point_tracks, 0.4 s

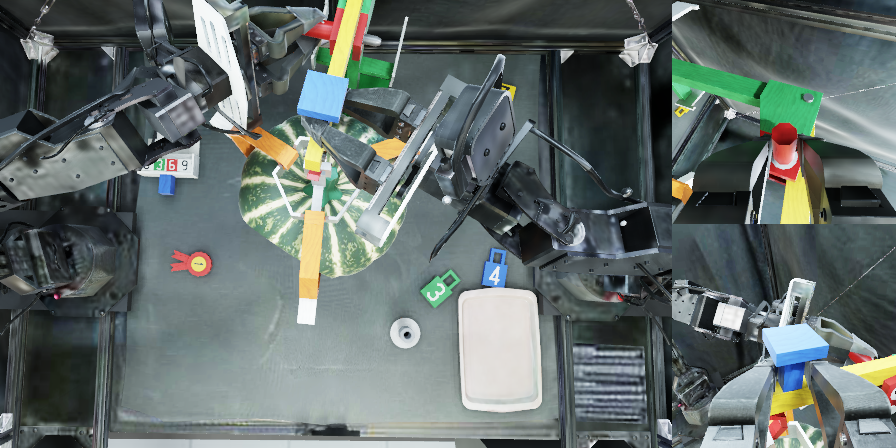R -14 -98 379, -85 -51 8, 52 -83 20, 18. L -25 -201 455, 71 -62 34, 6 -42 -90, 17. Camera 853, 0 -9 -100
0: (441.9, 180.6, 0.370)
1: (308.6, 127.1, 0.375)
2: (331.6, 93.1, 0.383)
10: (219.1, 89.1, 0.415)
11: (312.1, 13.5, 0.438)
12: (311.7, 43.4, 0.472)

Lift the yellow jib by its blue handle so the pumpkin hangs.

0: (437.9, 184.7, 0.379)
1: (312.9, 125.6, 0.388)
2: (327.3, 104.8, 0.393)
10: (219.7, 88.4, 0.415)
11: (311.0, 19.0, 0.447)
12: (310.8, 36.6, 0.467)
